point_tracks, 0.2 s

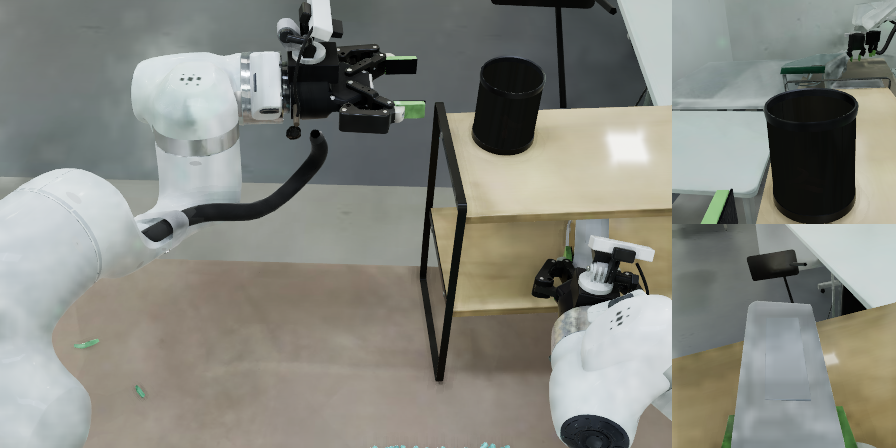R 339 48 1176, 22 -50 84, 97 16 -16, 46. L 105 -169 1076, 100 -2 6, 6 71 -71, 87. Camera 1075, 0 -70 -71
0: (588.9, 311.5, 1.076)
1: (562.2, 255.4, 1.182)
2: (612.3, 263.8, 1.171)
10: (324.3, 88.5, 1.069)
11: (427.1, 113.7, 1.038)
12: (416.2, 62.1, 1.113)

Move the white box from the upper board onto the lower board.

0: (588.2, 311.3, 1.078)
1: (576.5, 257.9, 1.180)
2: (595.6, 261.0, 1.176)
10: (324.3, 88.6, 1.069)
11: (427.2, 113.6, 1.038)
12: (416.1, 62.0, 1.113)
